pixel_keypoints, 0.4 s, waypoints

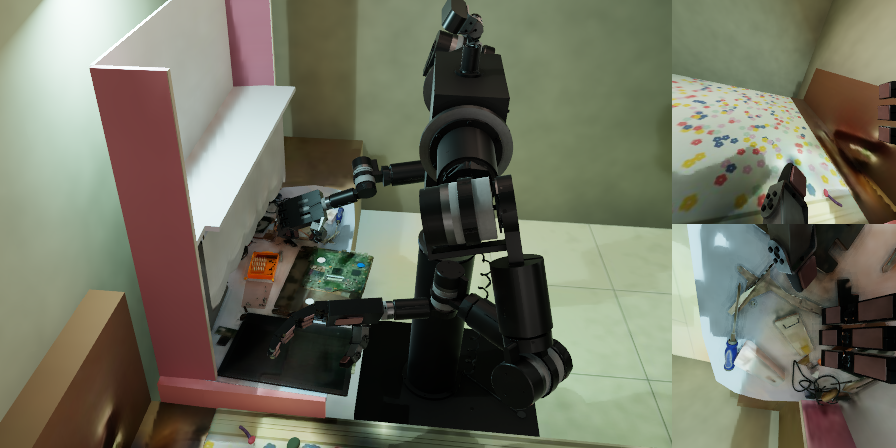R -109 39 2297, -25 94 22, -64 -33 69, 61, tips -24 91 162, -18 149 175, -26 176 156, -24 196 129. L -8 336 1526, -53 66 52, 64 -9 76, 122, tips -34 -91 164, 70 -223 214, 66 -250 188, 62 -267 155. Camera 1361, 0 -83 -56

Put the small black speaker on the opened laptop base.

R477469500475521501464511498t500500500i500500500m500500500r500500500 Lt500500500m500500500r500500500
